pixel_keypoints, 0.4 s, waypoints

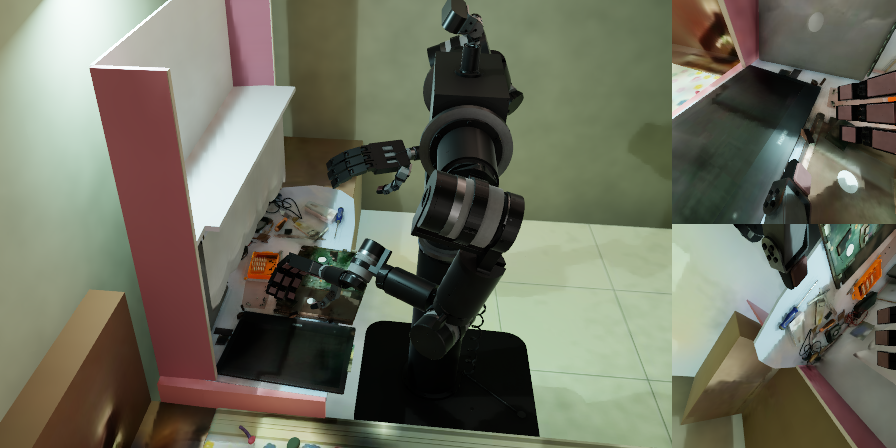R 121 -139 2299, -40 91 -13, -88 -34 33, 117, tips -36 85 166, 68 209 226, 63 236 201, 63 256 169. L -99 246 1957, 21 57 80, 96 1 -27, 88, tips -28 -96 159, 6 -185 189, -3 -212 168, -3 -230 138. Camera 1361, 0 -83 -56

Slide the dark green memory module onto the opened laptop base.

R546399500548451500517435499t501501499i500500500m500500500r500500500 L459590500485620501454617499t501499499i500499500m499500500r499500500
